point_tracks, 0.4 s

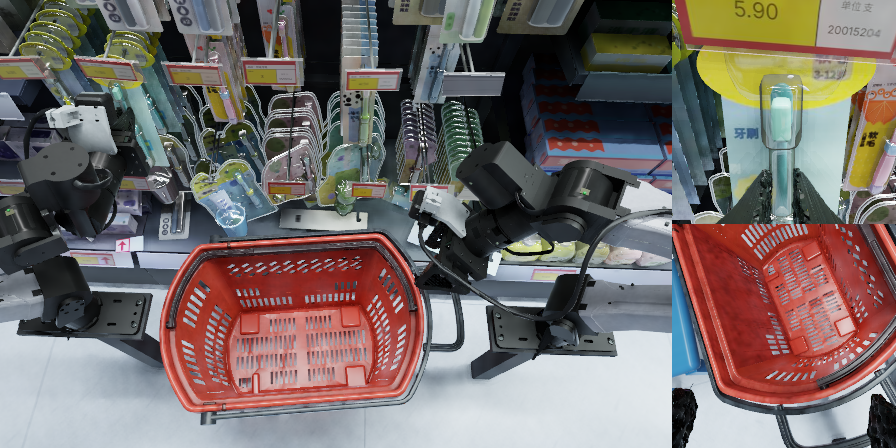R 139 58 704, -58 43 69, 32 -67 67, 82. L -316 -162 700, 5 -84 55, 100 5 -2, 13. Camera 1222, 2 -44 -90
0: (493.3, 229.2, 0.620)
1: (421.7, 288.2, 0.669)
2: (434.3, 239.1, 0.738)
10: (98.3, 178.8, 0.634)
11: (135.7, 116.6, 0.700)
12: (113.6, 115.6, 0.700)

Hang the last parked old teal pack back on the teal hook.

0: (493.2, 229.1, 0.621)
1: (421.7, 288.0, 0.670)
2: (434.3, 239.2, 0.738)
10: (101.7, 174.2, 0.635)
11: (133.2, 113.3, 0.703)
12: (119.9, 112.8, 0.703)
